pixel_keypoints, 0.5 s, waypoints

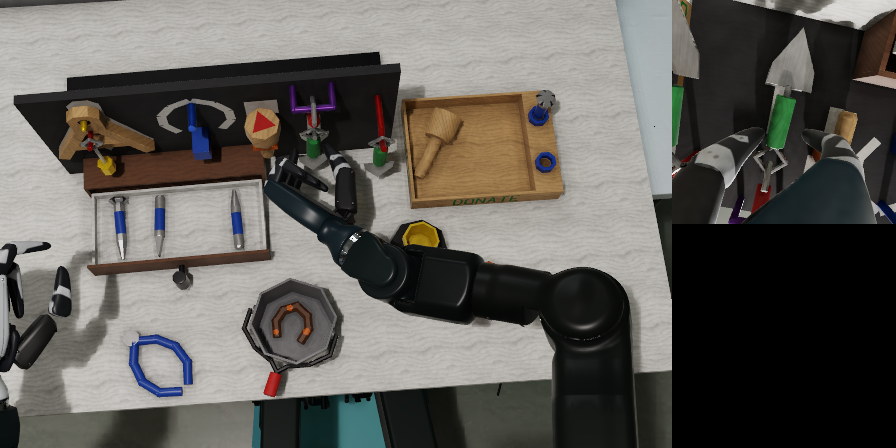R -34 -98 1181, -5 -84 54, -97 16 16, 32, tips -6 67 200, 0 115 198, -12 80 139, -35 88 135, -57 99 133. L -326 39 1024, 67 -52 53, -40 -85 -33, 24, tips -16 84 185, -7 162 173, 5 111 123, 28 117 119, 51 127 115. Camera 1231, 0 -30 -95

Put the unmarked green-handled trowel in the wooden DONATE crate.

R501559471531427454480425452t500497501i500501500r500500500 L135640500208523499230576501i500499500
